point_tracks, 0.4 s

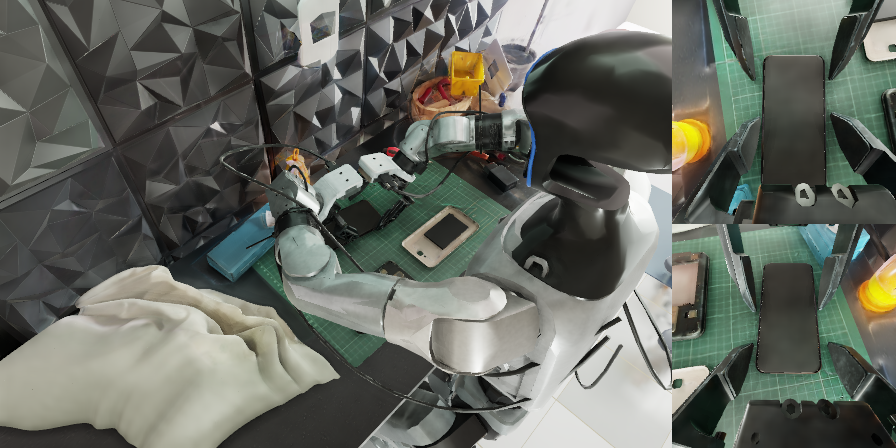R 56 -25 845, -60 73 33, -53 -67 53, 81. L 10 -1 823, 48 27 83, 55 65 -53, 73. Camera 663, 0 -62 -78
0: (406.5, 162.0, 0.806)
1: (381.0, 229.0, 0.818)
2: (351.1, 194.3, 0.872)
10: (306.4, 203.3, 0.724)
11: (355.5, 240.1, 0.799)
12: (327.8, 207.5, 0.848)

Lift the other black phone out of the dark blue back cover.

0: (407.1, 164.4, 0.810)
1: (382.0, 231.1, 0.822)
2: (352.0, 196.4, 0.876)
10: (306.1, 204.5, 0.726)
11: (354.9, 241.2, 0.801)
12: (327.5, 208.8, 0.850)
